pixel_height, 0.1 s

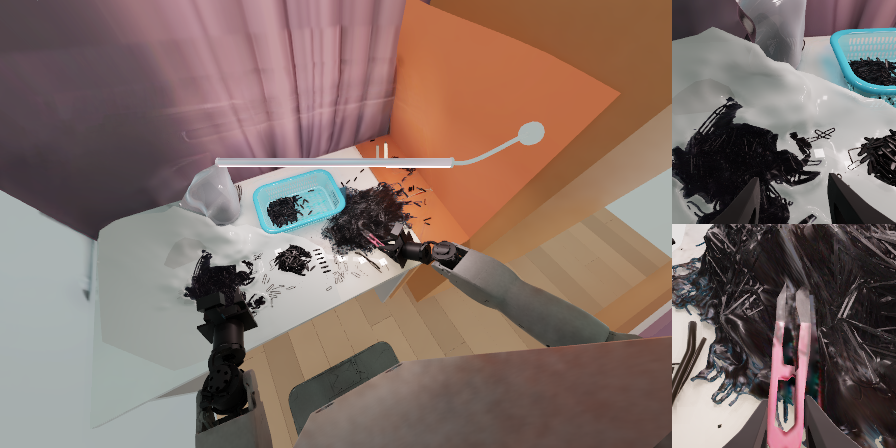R 163 729 356, -72 55 43, 52 1 85, 21. L -252 582 151, -32 37 87, 94 0 34, 38. Base. Head -26 58. Camera 743, 1 85 52, 100 -1 0

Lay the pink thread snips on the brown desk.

R383245013500501499487 L230295161500500500502 B500500500
